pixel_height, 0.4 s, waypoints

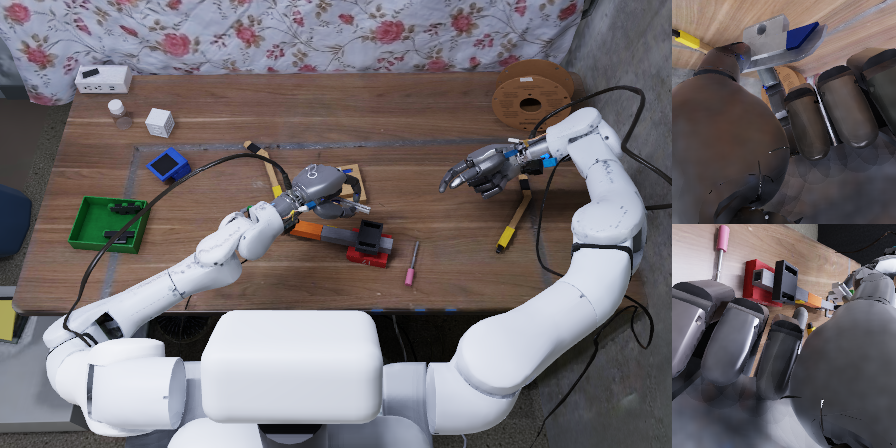R 244 1024 670, -74 18 -65, 15 -90 -42, 53, tips -60 -131 237, -57 -195 237, -23 -145 131, -4 -146 130, 13 -153 123. L 43 1072 660, 52 85 5, 20 -17 96, 9, tips -54 163 214, -56 181 214, -29 158 121, -10 158 117, 5 162 110. Camera 1252, 0 87 50, 100 0 0

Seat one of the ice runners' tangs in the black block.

R463188226510497492507t499501500i499498500l500500500 L377211143487486501491r500500500
